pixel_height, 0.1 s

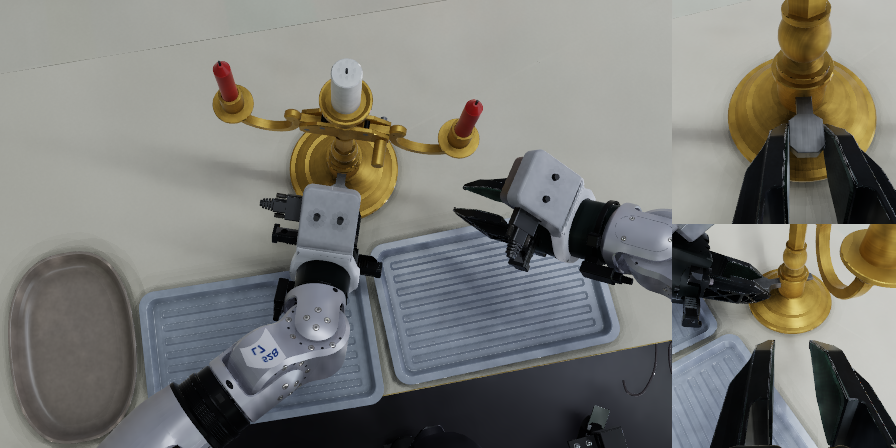R 121 717 189, -79 51 35, 41 0 91, 20. L 2 788 211, 13 50 85, 99 0 -15, 18. Camera 822, 0 97 23, 100 0 0

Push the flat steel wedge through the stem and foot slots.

R471201105500500500501 L337195036500499499487
